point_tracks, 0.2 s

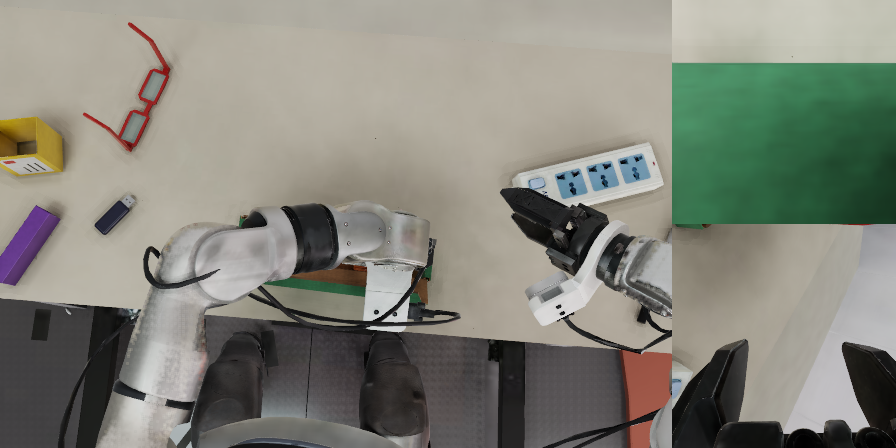R 191 -18 717, -67 -43 61, -45 -42 -79, 52. L 59 42 837, 1 13 99, -99 -12 2, 70. Camera 852, 0 -19 -98
0: (623.2, 258.9, 0.644)
1: (525.4, 221.2, 0.745)
2: (508.9, 191.0, 0.688)
10: (390.6, 248.9, 0.718)
11: (347.3, 253.7, 0.839)
12: (420.1, 262.7, 0.836)

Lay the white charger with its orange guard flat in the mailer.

0: (623.4, 259.0, 0.644)
1: (525.6, 221.1, 0.745)
2: (509.2, 191.0, 0.688)
10: (389.4, 248.9, 0.720)
11: (342.5, 253.3, 0.840)
12: (424.8, 263.4, 0.837)
